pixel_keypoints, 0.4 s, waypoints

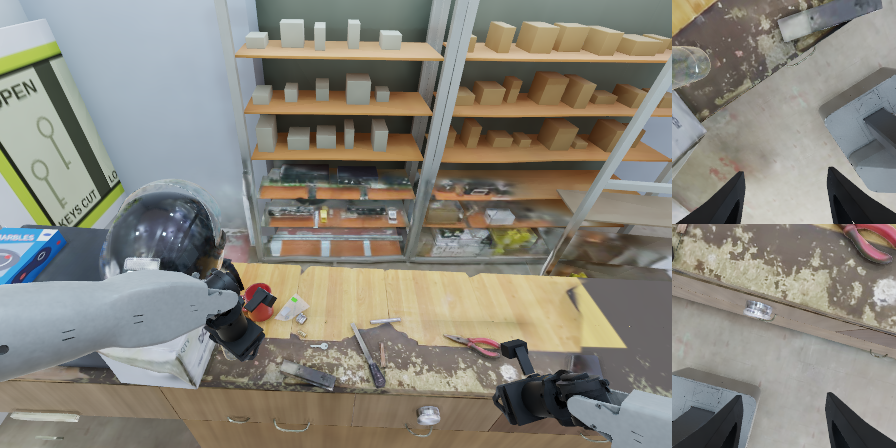R 358 361 691, -12 44 89, 97 -14 20, 50. L -200 271 719, 4 72 69, 82 37 -44, 50. Base. Head 0 40. Camera 915, 2 -77 -63

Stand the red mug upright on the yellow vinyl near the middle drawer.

R710761500 L394644500419698502399675498 B519500500
